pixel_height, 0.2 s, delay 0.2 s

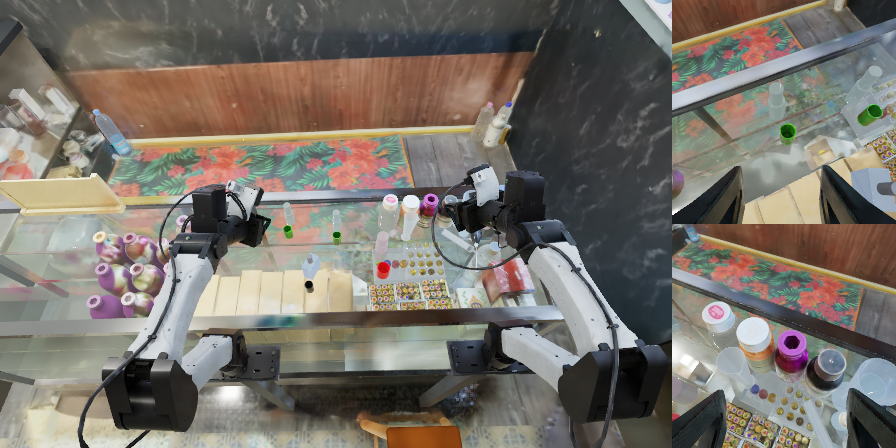R 276 699 499, -37 58 73, 89 0 45, 70. L -208 723 476, 31 66 68, 92 -3 -38, 44. Camera 922, -2 84 54, 100 3 0

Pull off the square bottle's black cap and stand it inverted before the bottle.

R461203225500500500501 L258208229512503498501
